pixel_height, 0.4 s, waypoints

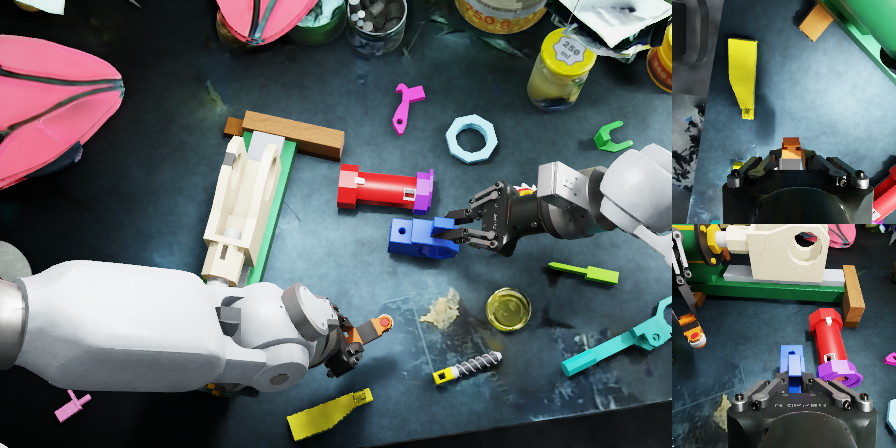R 134 1201 380, -71 70 8, 13 1 99, 14. L 22 1199 236, 31 94 17, -45 -2 89, 23. Camera 1278, 0 95 31, 100 0 0

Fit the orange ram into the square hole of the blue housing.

R439230077500500500486 L335260109500527503477
